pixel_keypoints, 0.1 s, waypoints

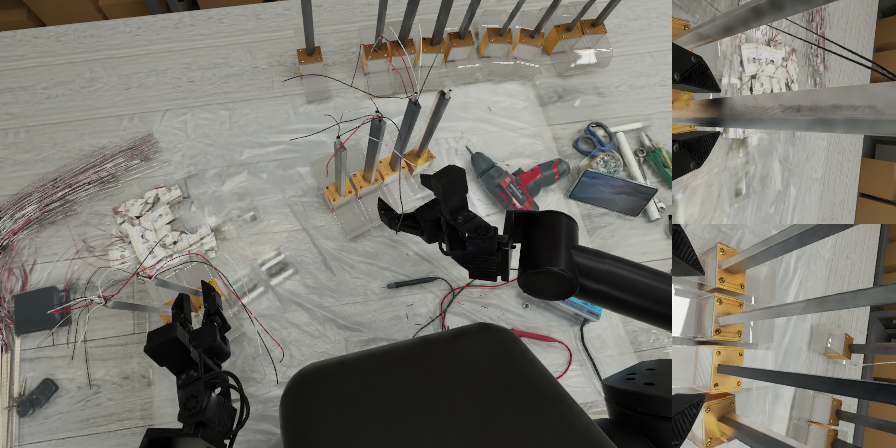R 131 -75 759, -41 -48 78, 86 -48 16, 98. L -276 134 705, -36 -58 74, 91 -40 12, 36. Camera 838, 0 -28 -96

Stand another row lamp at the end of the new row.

R655475496589454494637414493 L366675501366597498357603504
